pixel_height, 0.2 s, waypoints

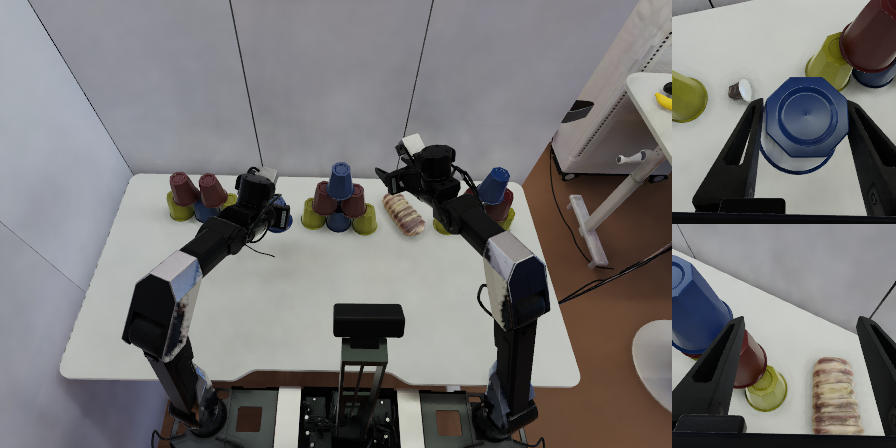R 146 717 640, -42 40 81, 89 -1 46, 71. L -126 777 563, 21 63 75, 97 0 -26, 52. Camera 962, 2 83 55, 100 -2 0

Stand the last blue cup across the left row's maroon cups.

R392165245500500500501 L262197199501496500487
